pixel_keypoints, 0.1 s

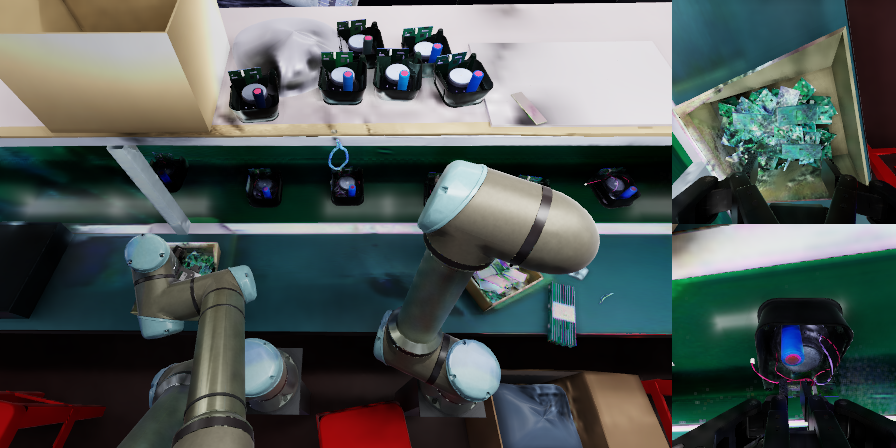R 362 -132 1160, 10 -11 99, -99 -11 9, 15. L -436 146 981, -25 30 92, -35 86 -38, 67. Camera 1038, -2 -50 -86

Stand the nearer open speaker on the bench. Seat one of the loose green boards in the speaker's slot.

R626439499624440499610437500 L329569504330604504344564502
